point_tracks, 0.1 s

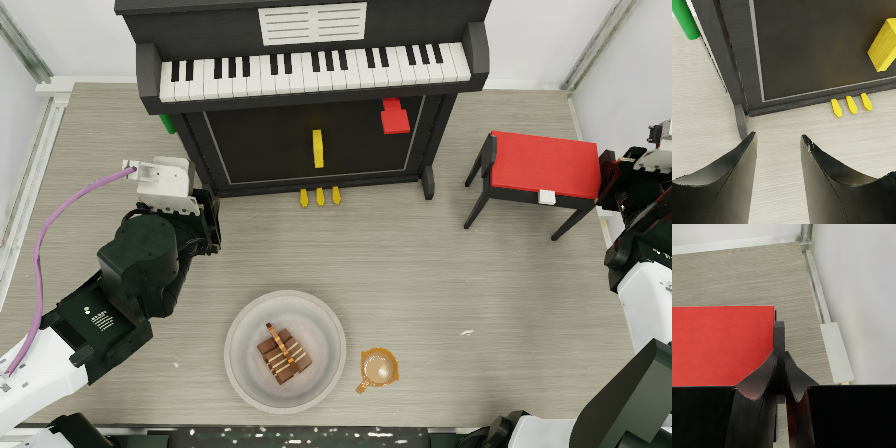R 437 -91 752, 13 -75 64, 99 13 -5, 7. L -192 -33 679, 11 -76 64, 99 10 -5, 35. Camera 826, 2 -43 -90
0: (630.0, 223.4, 0.675)
1: (601.1, 165.8, 0.753)
2: (618.5, 168.0, 0.752)
10: (176.1, 269.5, 0.602)
11: (221.8, 203.0, 0.678)
12: (184.3, 199.4, 0.680)

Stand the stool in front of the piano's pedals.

0: (630.0, 223.4, 0.675)
1: (603.4, 166.1, 0.753)
2: (616.2, 167.7, 0.752)
10: (136.4, 281.2, 0.591)
11: (197.5, 223.3, 0.676)
12: (161.2, 214.4, 0.680)
